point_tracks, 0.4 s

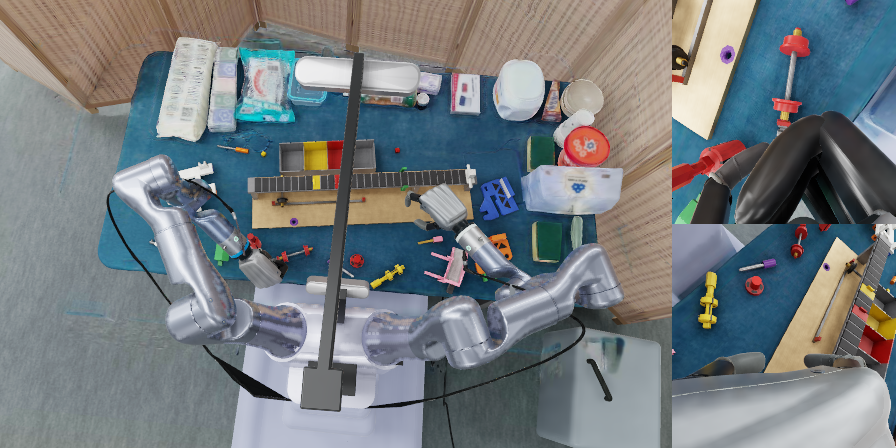R 193 -27 1199, -61 24 75, -48 -87 -11, 38, tips -13 96 122, -23 133 135, -28 81 85, -45 82 78, -63 85 73. L -171 105 1279, 12 -13 98, 42 90 6, 23, tips -5 93 119, 14 119 146, 16 84 79, 34 89 74, 51 87 66. Camera 1304, 0 -29 -96
0: (451.3, 200.0, 1.109)
1: (418.5, 223.2, 1.202)
2: (407.9, 203.1, 1.196)
3: (-0.013, 0.096, 0.122)
4: (-0.023, 0.133, 0.135)
5: (-0.028, 0.081, 0.085)
6: (-0.045, 0.082, 0.078)
7: (-0.063, 0.085, 0.073)
10: (259.2, 273.8, 1.161)
11: (275.3, 270.6, 1.281)
12: (268.3, 256.1, 1.278)
13: (-0.005, 0.093, 0.119)
14: (0.014, 0.119, 0.146)
15: (0.016, 0.084, 0.079)
16: (0.034, 0.089, 0.074)
17: (0.051, 0.087, 0.066)

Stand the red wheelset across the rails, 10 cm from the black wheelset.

0: (451.2, 200.0, 1.109)
1: (419.0, 224.3, 1.203)
2: (407.2, 202.0, 1.195)
3: (-0.012, 0.097, 0.121)
4: (-0.023, 0.132, 0.135)
10: (258.1, 271.7, 1.169)
11: (275.0, 270.7, 1.288)
12: (268.4, 253.8, 1.286)
13: (-0.005, 0.093, 0.118)
